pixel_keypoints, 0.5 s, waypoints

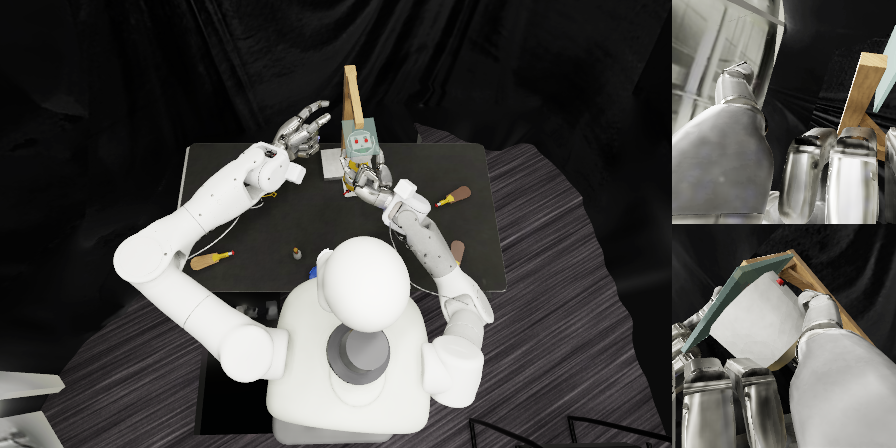R 71 -205 998, -15 -97 -17, 98 -16 6, 71, tips -51 -61 203, -49 -146 202, -17 -80 100, 3 -81 93, 21 -87 83. L -18 -268 909, 93 -30 -20, 0 -56 83, 92, tips -49 53 200, -50 162 198, -13 80 100, 8 81 93, 26 87 83. Camera 1275, 1 -35 -94

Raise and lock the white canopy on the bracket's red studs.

R532453500518391501534387499t500500500i500500500 L450365500493329503492352496t500501500i500500500r500500500
